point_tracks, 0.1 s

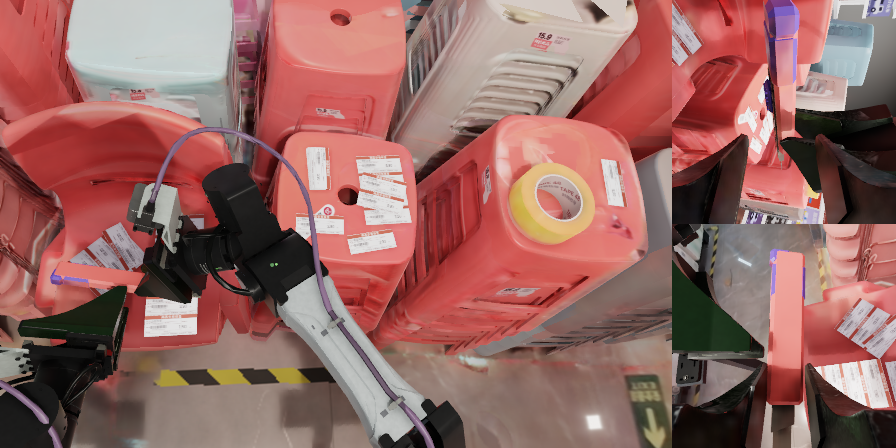R -257 73 678, -97 17 17, -3 -79 62, 31. L -289 107 661, -3 -79 62, 29 -60 -75, 54. Camera 975, 17 -36 -92
0: (228.4, 264.3, 0.658)
1: (141.3, 294.5, 0.663)
2: (149.0, 262.5, 0.694)
10: (91.0, 396.7, 0.586)
11: (114.5, 291.4, 0.633)
12: (116.7, 318.4, 0.688)

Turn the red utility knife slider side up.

0: (228.2, 263.8, 0.661)
1: (144.1, 283.7, 0.676)
2: (147.2, 271.1, 0.688)
10: (91.0, 396.7, 0.586)
11: (114.5, 291.5, 0.633)
12: (116.7, 318.4, 0.688)
